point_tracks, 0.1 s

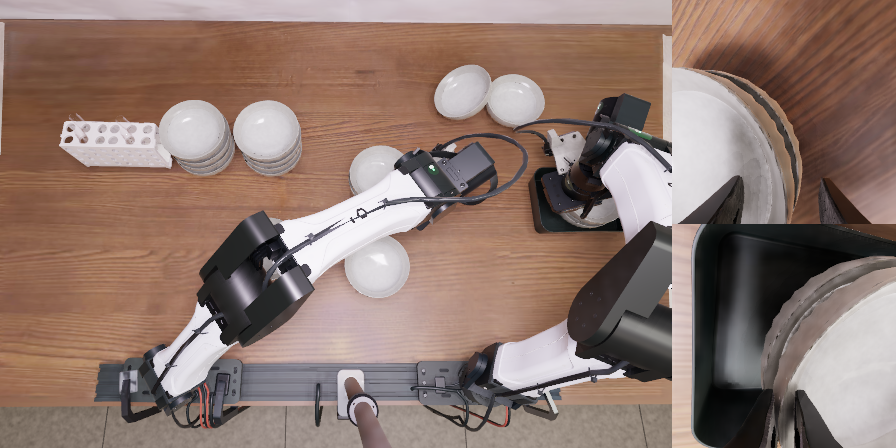R 420 -46 756, 27 21 94, 94 -27 -21, 10. L 123 -56 757, -2 -13 99, 70 70 11, 37. Camera 785, 1 -28 -96
0: (586.3, 178.2, 0.643)
1: (558.4, 201.0, 0.759)
2: (575.8, 196.4, 0.753)
10: (417.5, 197.7, 0.639)
11: (414.1, 204.2, 0.761)
12: (392.5, 181.8, 0.754)

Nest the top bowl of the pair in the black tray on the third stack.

0: (594.2, 173.2, 0.624)
1: (567.2, 196.8, 0.739)
2: (579.1, 193.6, 0.734)
10: (420.0, 198.1, 0.618)
11: (416.3, 204.8, 0.740)
12: (393.8, 181.5, 0.734)
